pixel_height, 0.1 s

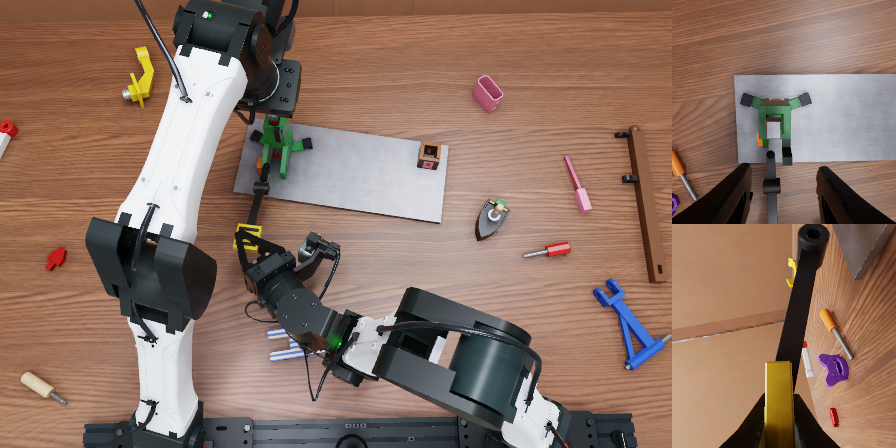R -134 807 253, -61 11 78, -4 98 -18, 11. L -89 710 430, 8 96 27, 98 -4 -17, 36. Camera 912, 0 95 33, 100 0 0

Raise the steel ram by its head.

R246243088500503499489 L270104184498499505499
